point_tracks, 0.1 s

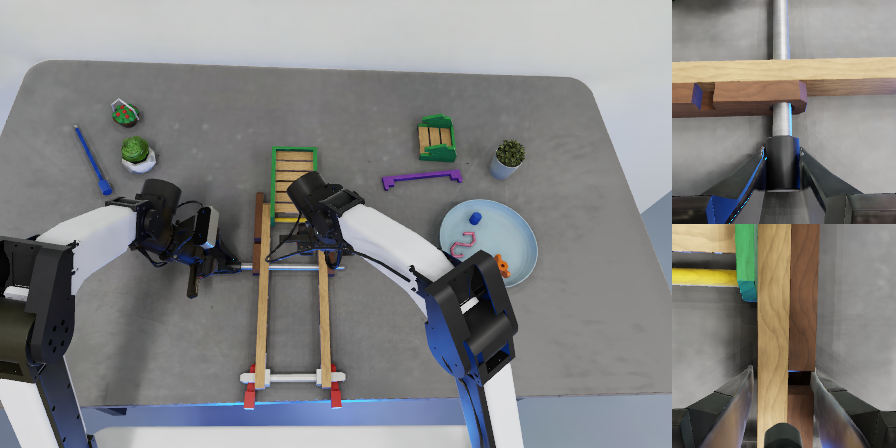R -21 44 918, -8 24 97, 100 -1 8, 33. L -196 77 884, 64 36 68, 2 87 -48, 20. Camera 842, 8 -48 -88
0: (329.0, 233.1, 0.802)
1: (311.2, 246.8, 0.916)
2: (338.6, 246.5, 0.921)
10: (175.3, 243.6, 0.802)
11: (230.1, 275.0, 0.874)
12: (231.9, 255.4, 0.893)

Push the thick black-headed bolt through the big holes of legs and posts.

0: (329.0, 233.1, 0.802)
1: (311.6, 246.8, 0.916)
2: (338.2, 246.5, 0.921)
10: (180.1, 243.3, 0.805)
11: (236.1, 269.4, 0.879)
12: (236.9, 259.6, 0.889)
